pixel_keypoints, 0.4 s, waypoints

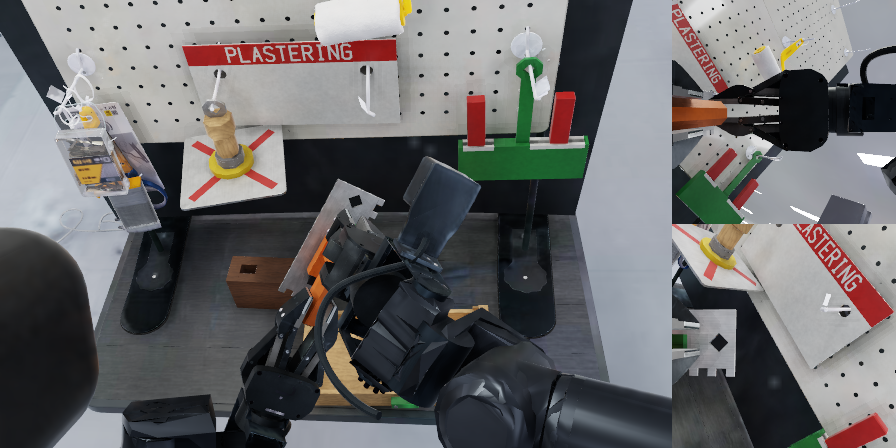R 17 5 736, -16 -40 90, 88 36 32, 15. L -22 92 752, 43 -89 -16, 87 37 33, 24. Camera 883, -12 -63 -76

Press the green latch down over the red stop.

R546571494489470485554511504 L434763500492632497467618503
